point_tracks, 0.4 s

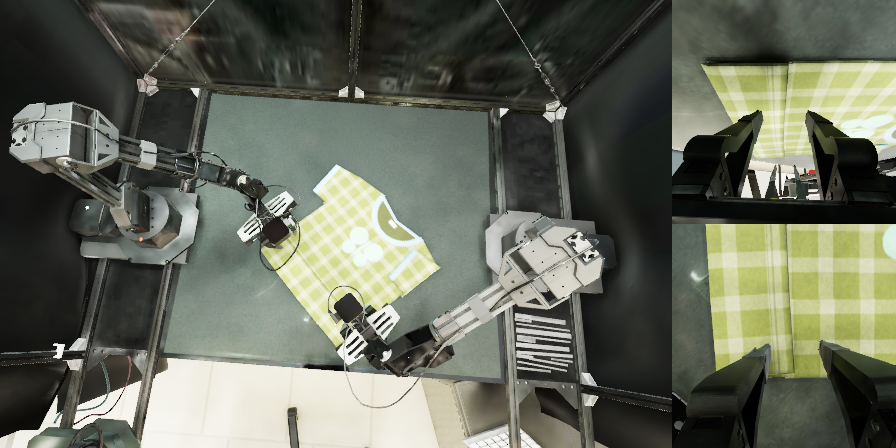R 42 225 896, -29 -15 94, 77 -63 14, 36. L -123 38 946, 40 62 68, 76 -63 13, 40. Camera 968, 1 -28 -96
0: (373.2, 340.9, 0.783)
1: (344.9, 326.3, 0.892)
2: (362.6, 310.8, 0.900)
10: (261.5, 208.0, 0.865)
11: (296.1, 231.5, 0.950)
12: (277.4, 246.7, 0.942)

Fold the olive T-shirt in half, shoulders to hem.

0: (370.8, 342.0, 0.807)
1: (343.7, 328.3, 0.917)
2: (361.1, 312.9, 0.925)
10: (261.9, 211.0, 0.891)
11: (294.9, 233.7, 0.978)
12: (276.7, 248.6, 0.968)
